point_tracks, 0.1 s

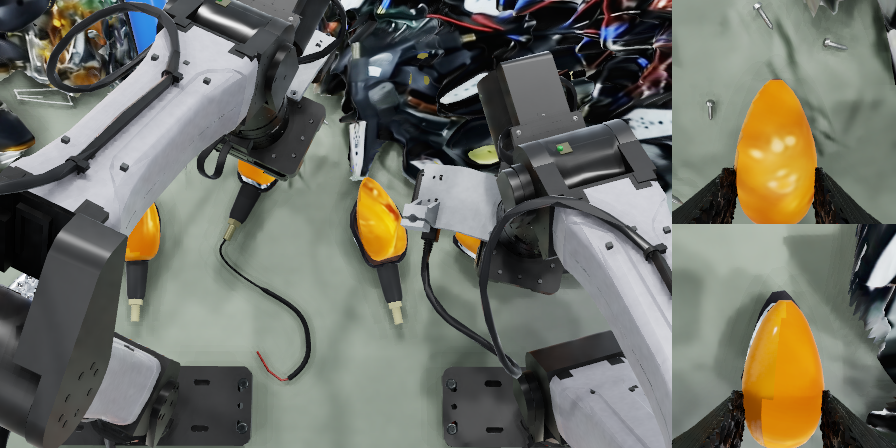R 157 17 845, 1 19 98, 24 -95 19, 40. L -65 -71 864, 1 19 98, 90 42 -9, 40. Camera 882, -1 -20 -98
0: (538.9, 215.4, 0.727)
1: (505.3, 275.0, 0.839)
2: (518.8, 210.8, 0.850)
10: (250.7, 104.7, 0.746)
11: (293.5, 159.1, 0.862)
12: (235.0, 131.8, 0.867)

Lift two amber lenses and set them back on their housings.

0: (536.9, 220.6, 0.737)
1: (503.9, 278.1, 0.849)
2: (517.1, 220.1, 0.860)
10: (250.1, 111.0, 0.758)
11: (289.4, 165.3, 0.873)
12: (236.4, 140.6, 0.878)
